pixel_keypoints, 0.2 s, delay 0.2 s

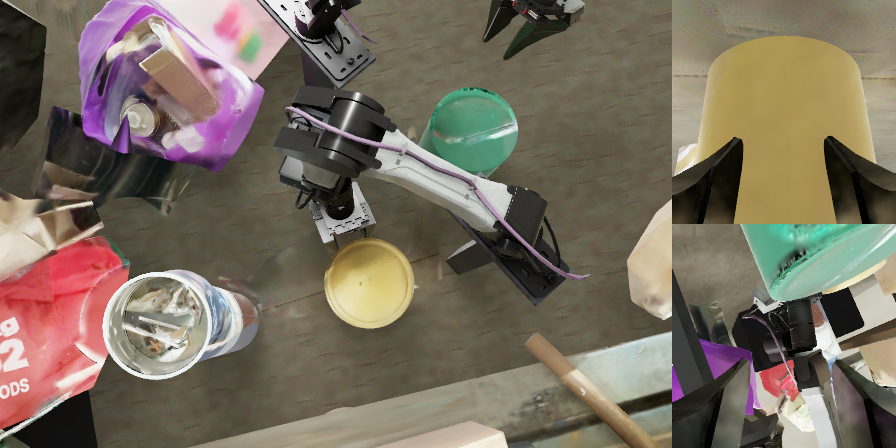R 296 -324 1096, -31 69 65, 51 70 -50, 53. L 27 33 1229, 9 41 91, 93 -35 7, 54. Camera 1320, 0 -16 -99

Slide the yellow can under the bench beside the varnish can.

R698142500652216499675248501 L516529489542565480511585482
